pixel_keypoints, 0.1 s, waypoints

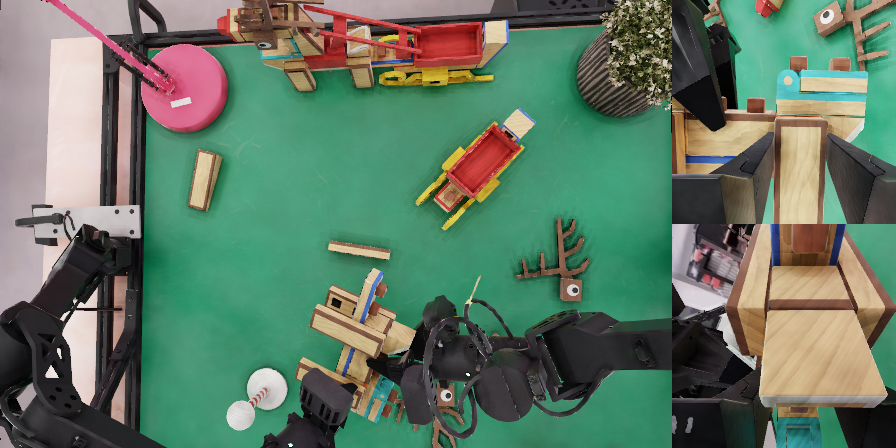R 58 175 677, -89 7 45, 38 -43 82, 31. L 13 233 681, 60 -32 74, -21 82 53, 31. Camera 822, -13 -5 -99

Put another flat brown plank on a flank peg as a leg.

R634703500538709508547683491 L452843505507769500513743511
